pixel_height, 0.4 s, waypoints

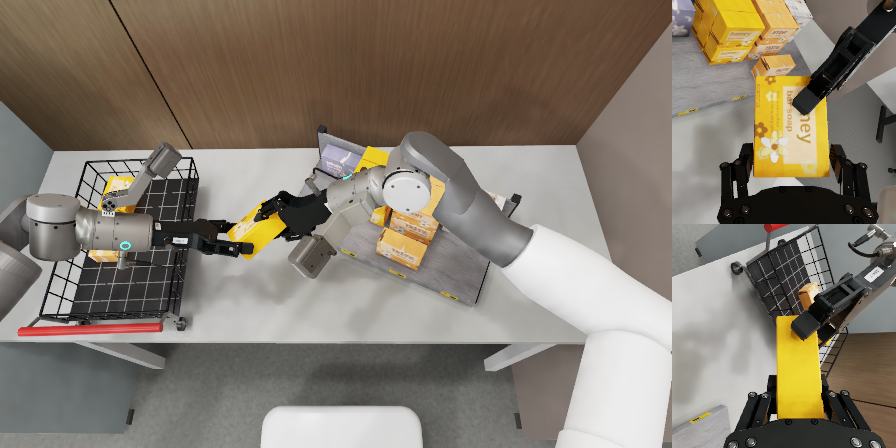R -132 608 310, -83 56 2, -52 -78 35, 34. L -178 619 292, 86 49 15, 43 -55 -72, 71. Camera 879, -3 89 45, 100 3 0

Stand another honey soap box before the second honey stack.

R293226236475529501466 L193236260502483510501
